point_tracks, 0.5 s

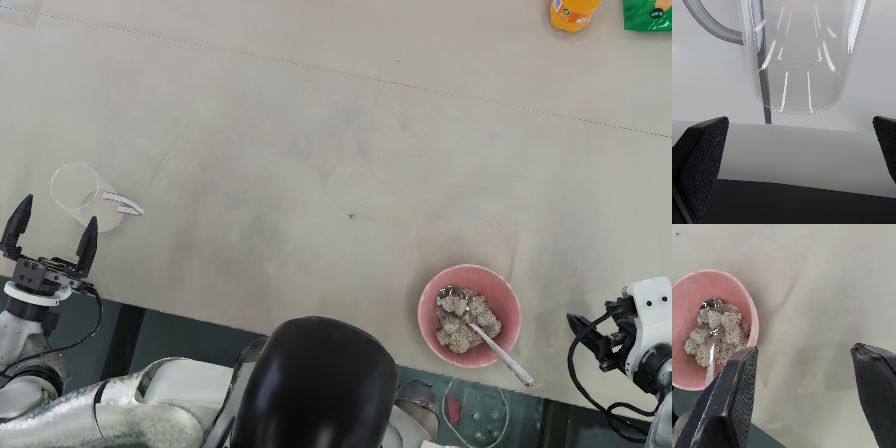R 308 110 931, -35 -40 84, 93 -22 29, 49. L -345 -12 962, 32 -95 -2, -95 -32 7, 80. Camera 1057, 0 -24 -97
0: (663.3, 372.1, 0.829)
1: (567.9, 322.8, 0.921)
2: (616.2, 308.3, 0.941)
10: (28.4, 306.0, 0.964)
11: (21.5, 201.9, 0.966)
12: (95.2, 227.3, 0.958)

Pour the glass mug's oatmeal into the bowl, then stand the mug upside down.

0: (663.5, 372.1, 0.829)
1: (567.7, 323.0, 0.920)
2: (616.6, 308.3, 0.941)
10: (0.8, 322.3, 0.914)
11: (-8.6, 212.4, 0.914)
12: (70.6, 238.3, 0.908)
